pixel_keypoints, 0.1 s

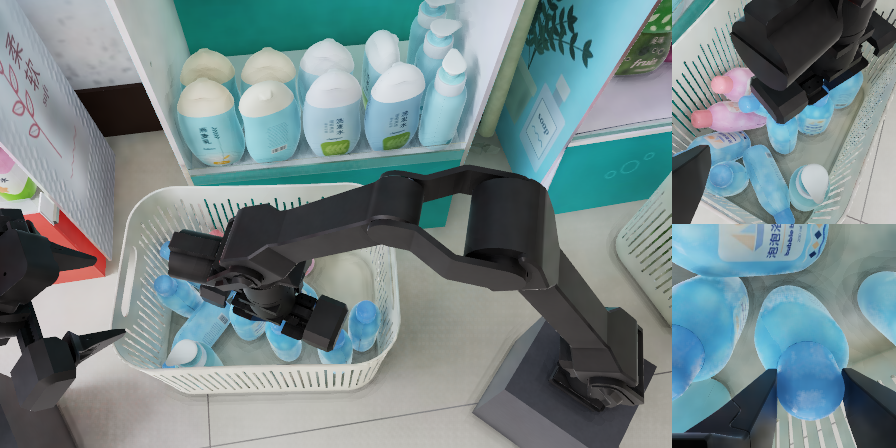R -80 134 771, 1 46 89, 92 34 -19, 26. L -241 75 561, 62 1 78, 49 77 -40, 86. Camera 887, 0 -46 -89

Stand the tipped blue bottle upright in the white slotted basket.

R433597499434638497453648502 L136629500282679498247546501
